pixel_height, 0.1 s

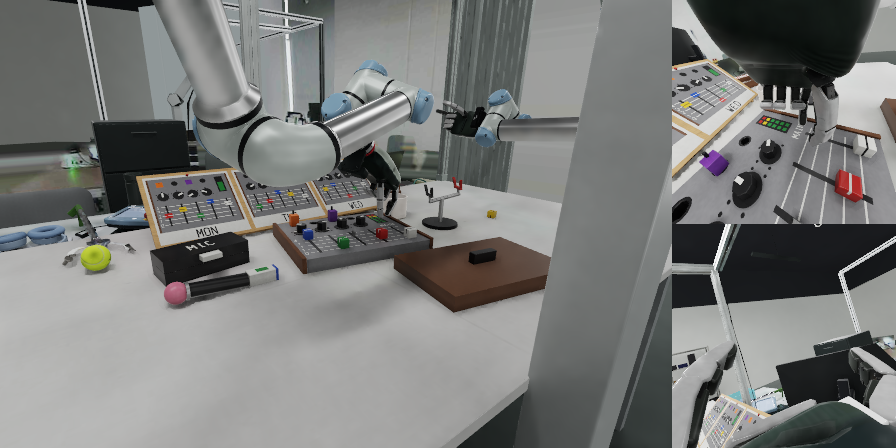R 475 3 1702, -92 -37 9, -2 27 96, 94, tips 37 78 213, 34 190 206, 11 102 144, -14 105 142, -31 108 141. L 146 309 1060, -1 99 -15, 47 14 87, 44, tips -31 93 213, -33 150 214, -14 98 148, 10 103 143, 26 109 141. Camera 398, 0 31 95, 100 0 0

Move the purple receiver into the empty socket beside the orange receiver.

L367208098500462503507t500501500i500499500
